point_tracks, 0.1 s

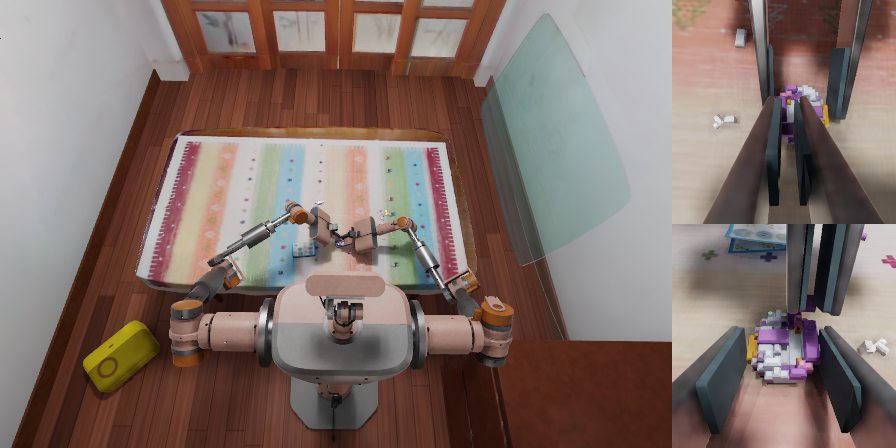R 27 81 1557, -83 30 47, -4 -88 47, 39. L 4 57 1539, 59 41 70, 1 86 -51, 6. Camera 1425, 2 -47 -88
0: (366.1, 234.7, 1.500)
1: (342.6, 248.6, 1.543)
2: (341.9, 236.4, 1.571)
10: (319.7, 225.8, 1.455)
11: (336.9, 239.8, 1.532)
12: (336.8, 234.5, 1.545)

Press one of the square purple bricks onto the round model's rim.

0: (366.1, 234.7, 1.500)
1: (342.6, 247.9, 1.544)
2: (341.9, 237.0, 1.569)
10: (319.6, 226.9, 1.455)
11: (336.9, 240.2, 1.534)
12: (336.8, 235.8, 1.545)
